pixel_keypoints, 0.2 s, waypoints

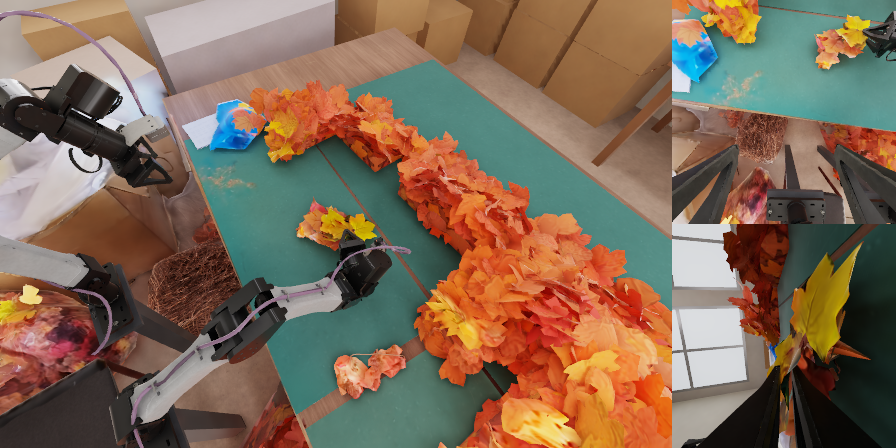R 31 31 895, -18 -69 70, 8 70 71, 10. L -397 -129 700, 39 24 89, 60 66 -44, 90. Camera 838, 0 -54 -84

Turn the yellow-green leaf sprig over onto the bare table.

R520565501511513505511520497 L267376500
